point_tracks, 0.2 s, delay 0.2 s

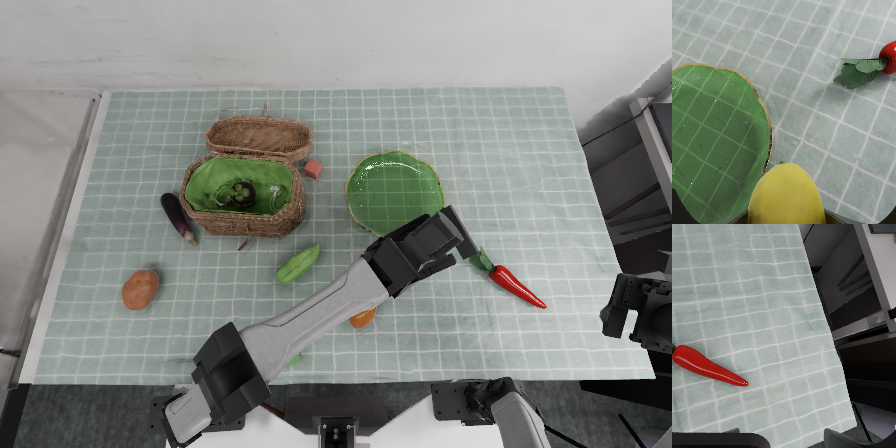R 495 164 521, 33 -16 93, 94 13 -31, 74. L 156 61 680, 45 -11 88, 47 88 -13, 55. Camera 755, 0 -33 -94
0: (682.1, 363.2, 0.410)
1: (598.0, 315.4, 0.536)
2: (667.1, 328.3, 0.507)
10: (391.1, 264.5, 0.574)
11: (416.1, 267.3, 0.675)
12: (399.0, 236.8, 0.685)

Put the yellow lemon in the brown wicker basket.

0: (681.9, 363.3, 0.410)
1: (598.1, 315.4, 0.536)
2: (667.3, 328.3, 0.507)
10: (360.3, 246.1, 0.520)
11: (382.1, 237.0, 0.628)
12: (371.4, 223.7, 0.631)
